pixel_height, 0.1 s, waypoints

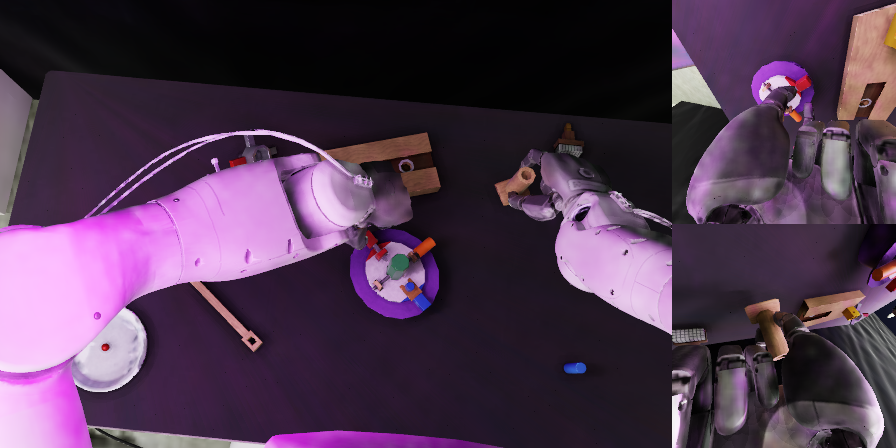R 292 884 297, -30 94 17, -48 0 -88, 24, tips -46 -79 198, -43 -113 198, -24 -78 97, -4 -79 90, 16 -86 80. L 54 838 211, -14 99 -8, 75 16 64, 25, tips -43 83 194, -42 116 194, -24 82 99, -5 83 92, 16 87 82. Camera 953, 0 97 26, 100 0 0

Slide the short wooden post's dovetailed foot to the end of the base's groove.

R518186069500501500476 L358222128496488490503t500501500i500499500m500500500r500500500
